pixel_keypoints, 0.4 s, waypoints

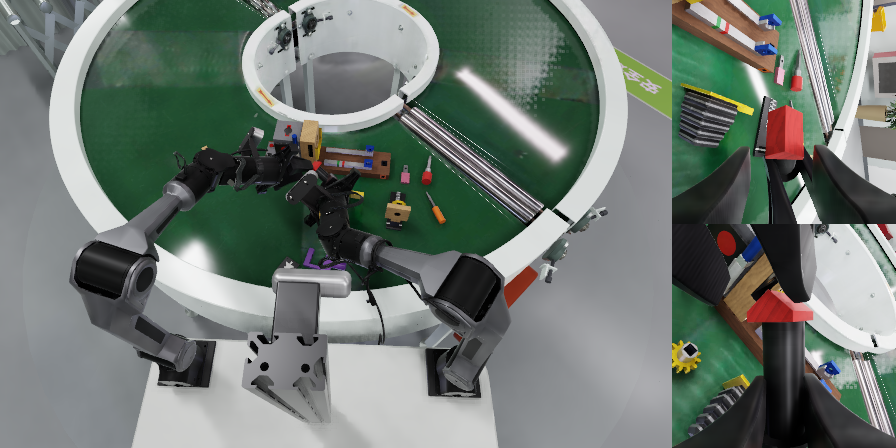R -16 -94 915, -8 -56 83, 66 -65 -38, 22. L -75 -120 892, 76 -9 65, 54 -46 -70, 37. Camera 921, 1 -47 -88

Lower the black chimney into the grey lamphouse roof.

R497480500490443495496434504 L430418524484404519470427524
